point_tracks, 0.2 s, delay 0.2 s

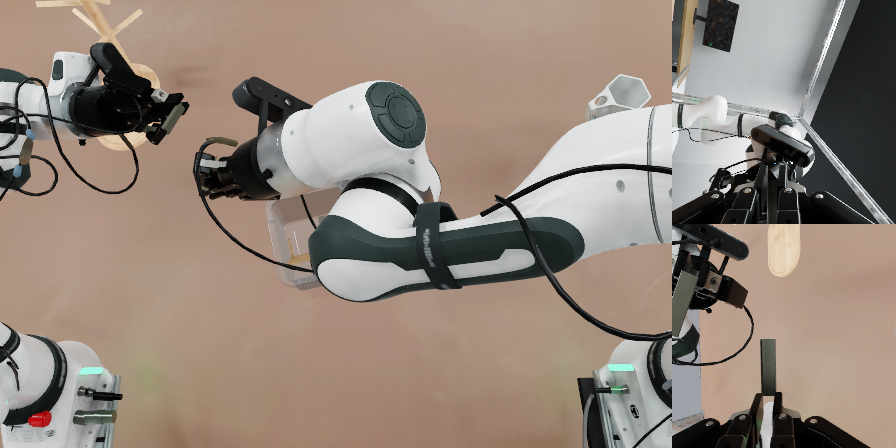R -176 -48 763, -66 16 73, 74 24 62, 13. L -226 -169 771, 91 2 -42, -32 -60 -73, 13. Camera 1037, -1 -36 -93
0: (258.7, 169.7, 0.676)
1: (200.3, 186.6, 0.753)
2: (221.2, 193.2, 0.773)
10: (114.3, 110.0, 0.821)
11: (170.0, 95.5, 0.759)
12: (182.7, 113.4, 0.783)

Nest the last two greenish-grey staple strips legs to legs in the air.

0: (203.4, 172.2, 0.661)
1: (149.0, 185.6, 0.737)
2: (162.1, 191.1, 0.750)
10: (118.8, 119.5, 0.817)
11: (166.1, 101.5, 0.742)
12: (176.6, 110.8, 0.757)
